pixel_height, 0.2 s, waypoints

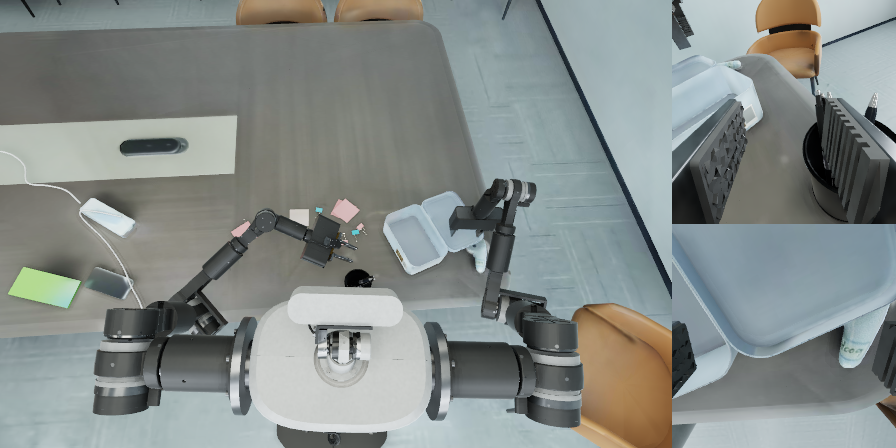R 454 1196 589, 0 100 3, 100 0 -2, 80. L 67 1157 491, 90 34 -27, -34 17 -93, 35. Camera 1345, 2 89 46, 100 -2 0

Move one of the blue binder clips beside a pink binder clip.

R465232149 L350250148522505512501
